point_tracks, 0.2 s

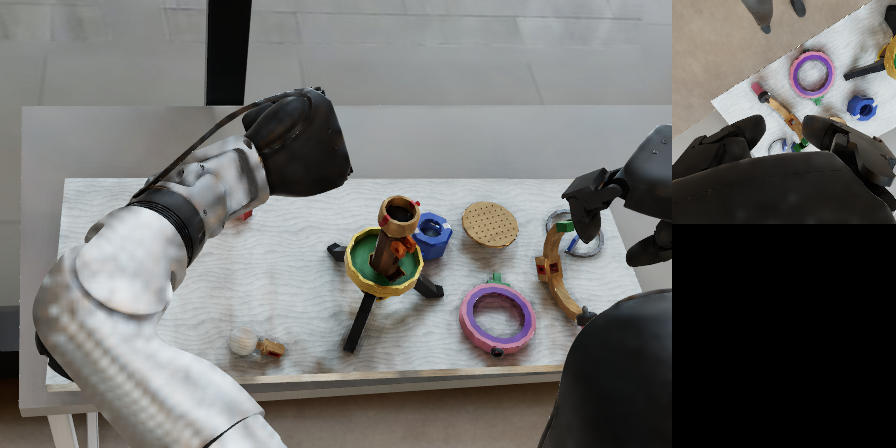R 246 17 777, -26 63 73, -89 -45 7, 31, tips -21 80 124, -19 118 116, -53 60 56. L -46 -62 824, -23 -12 97, 97 -13 21, 5, tips 0 77 124, -1 88 127, 42 40 58. Camera 780, 14 -61 -78
0: (686.6, 149.6, 0.689)
1: (638.0, 255.6, 0.775)
2: (585.8, 229.8, 0.779)
3: (-0.021, 0.080, 0.124)
4: (-0.019, 0.118, 0.116)
5: (-0.053, 0.060, 0.056)
10: (312.5, 166.1, 0.708)
11: (300.0, 157.2, 0.827)
12: (274.1, 160.2, 0.822)
13: (0.000, 0.077, 0.124)
14: (-0.001, 0.088, 0.127)
15: (0.042, 0.040, 0.058)

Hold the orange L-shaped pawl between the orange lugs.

0: (682.6, 143.6, 0.686)
1: (617.2, 251.8, 0.768)
2: (571.2, 224.6, 0.767)
10: (317.9, 151.5, 0.680)
11: (310.9, 144.9, 0.799)
12: (289.4, 148.2, 0.796)
13: (0.000, 0.076, 0.124)
